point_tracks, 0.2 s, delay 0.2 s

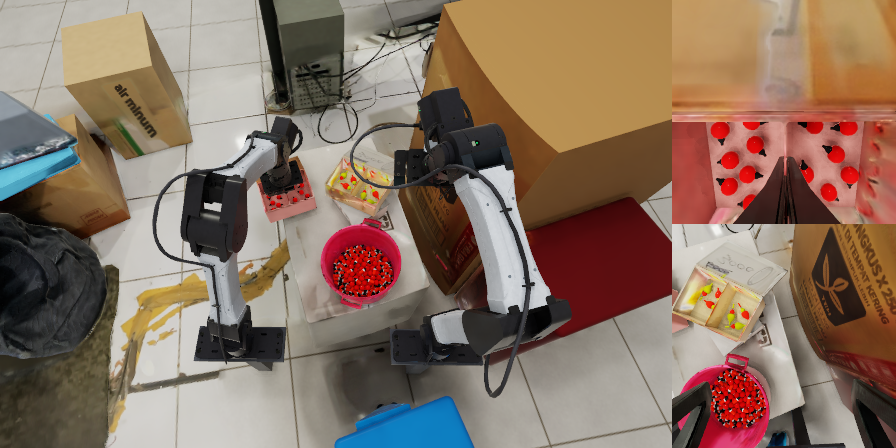R 181 -99 742, 4 0 100, 100 2 -4, 98. L -140 -95 1032, 0 29 96, 94 -32 9, 2. Camera 914, -2 -47 -88
0: (442.1, 164.9, 0.622)
1: (397.2, 173.8, 0.744)
2: (457.1, 174.7, 0.740)
10: (278.7, 171.1, 0.917)
11: (289.1, 188.5, 1.033)
12: (281.3, 191.0, 1.031)

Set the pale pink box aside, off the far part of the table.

10: (289.4, 191.0, 0.873)
11: (297.8, 204.4, 0.991)
12: (290.9, 207.6, 0.989)
